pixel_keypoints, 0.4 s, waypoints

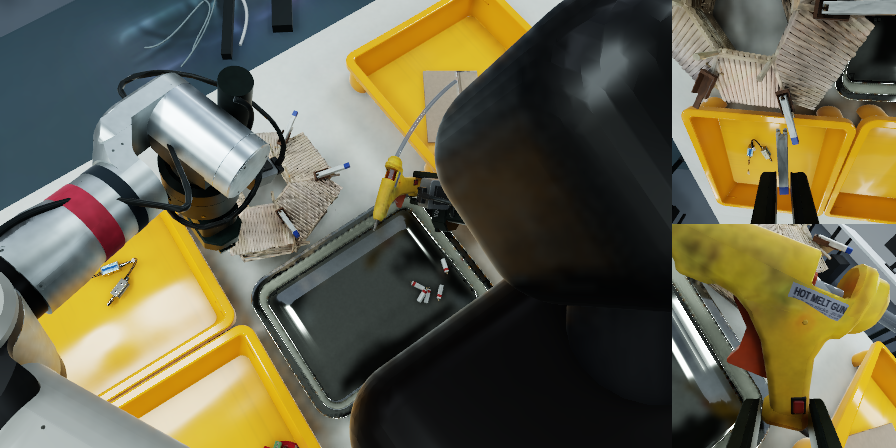R 135 -59 877, -75 -18 64, 12 -98 -13, 29. L -182 -3 738, -20 35 92, 59 79 -16, 6. Camera 891, 0 -34 -94

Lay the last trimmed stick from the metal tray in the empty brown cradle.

R649462500580455498583437502 L351435492360496495352479493
